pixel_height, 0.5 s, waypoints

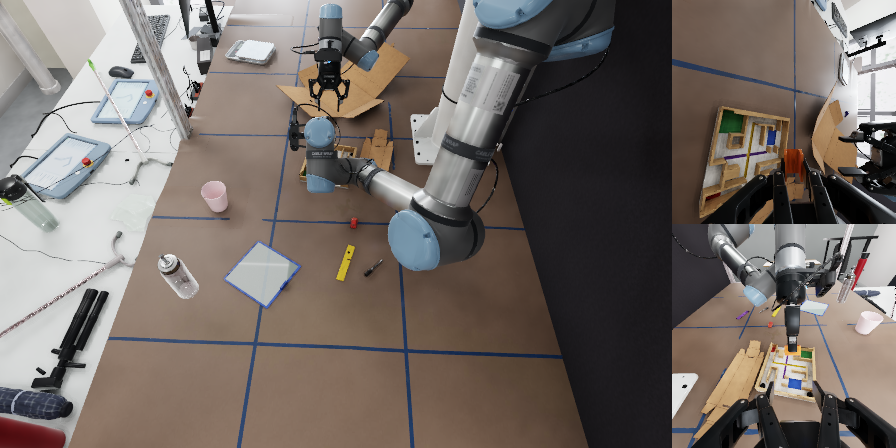R -29 852 1071, -3 71 -71, -100 0 4, 62. L -38 889 962, 2 72 69, 3 -69 72, 28. Camera 1020, 0 82 57, 100 1 0

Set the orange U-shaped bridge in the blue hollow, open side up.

R329109168500500500501 L319141083464501507472
